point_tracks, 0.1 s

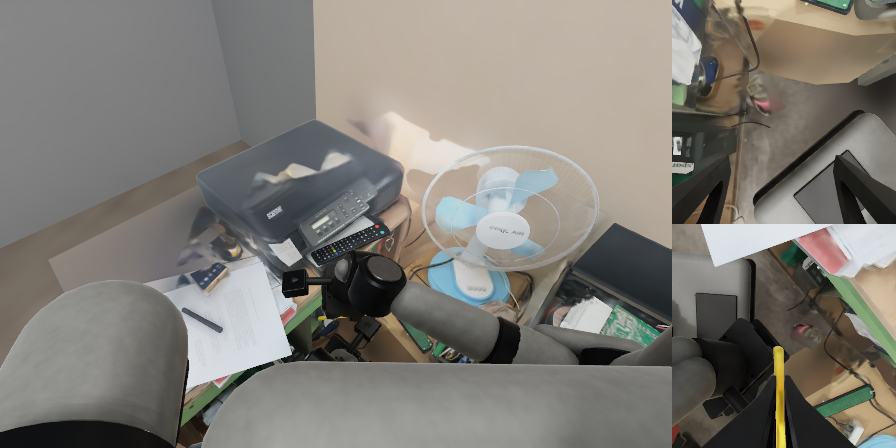R -8 174 644, -26 67 69, -5 -72 69, 5. L 42 311 753, 30 31 90, 76 49 -42, 65. Base. Camera 769, 2 -68 -73
0: (349.7, 279.3, 0.561)
1: (331.9, 319.8, 0.635)
2: (331.4, 308.0, 0.653)
10: (339.1, 364.7, 0.645)
11: (369.5, 373.7, 0.735)
12: (339.9, 348.6, 0.771)
base: (0.000, 0.000, 0.000)

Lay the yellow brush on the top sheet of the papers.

0: (341.0, 277.1, 0.562)
1: (324.4, 316.7, 0.638)
2: (324.0, 307.4, 0.652)
10: (339.1, 364.7, 0.645)
11: (369.6, 373.8, 0.735)
12: (339.8, 348.5, 0.771)
base: (0.000, 0.000, 0.001)
